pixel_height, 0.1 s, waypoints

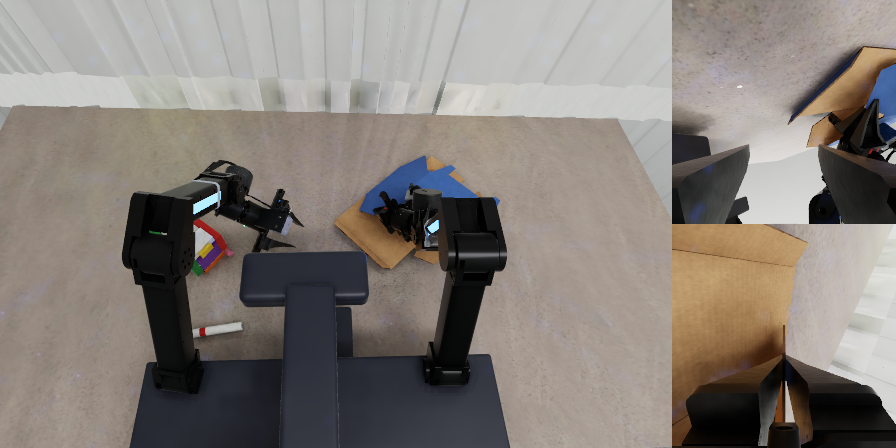R 117 894 542, -56 57 60, -47 -82 34, 3. L -92 841 442, 80 59 -12, 35 -30 89, 52. Camera 945, 1 87 49, 100 -1 0

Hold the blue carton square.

R372206049500526499497 L295235104500501500501
